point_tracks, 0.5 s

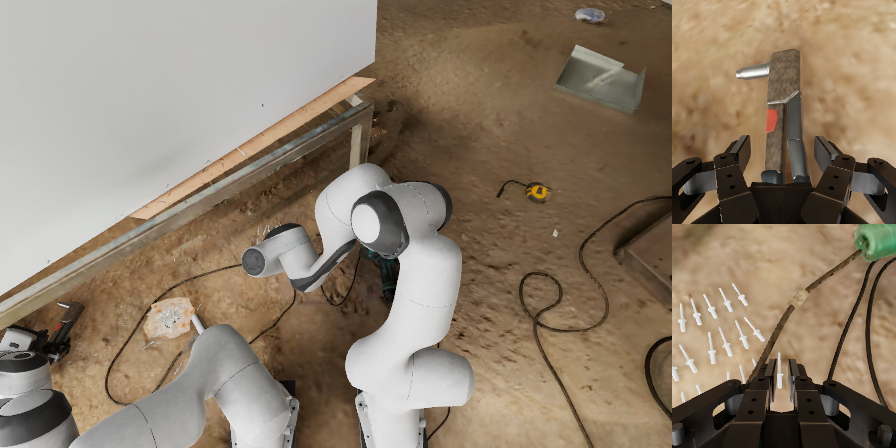R -131 97 1323, 23 1 97, 91 34 -22, 12. L -819 331 1181, -6 -11 99, 94 34 10, 58. Camera 1205, 0 -53 -85
0: (282.9, 256.4, 1.206)
1: (291.6, 252.1, 1.326)
2: (300.3, 255.6, 1.319)
10: (26.2, 355.3, 1.062)
11: (68.2, 341.7, 1.185)
12: (41.4, 333.3, 1.178)

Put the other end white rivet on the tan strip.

0: (283.4, 256.5, 1.206)
1: (292.0, 252.3, 1.326)
2: (300.8, 255.9, 1.319)
10: (26.8, 355.3, 1.063)
11: (68.9, 341.7, 1.185)
12: (42.2, 333.3, 1.178)
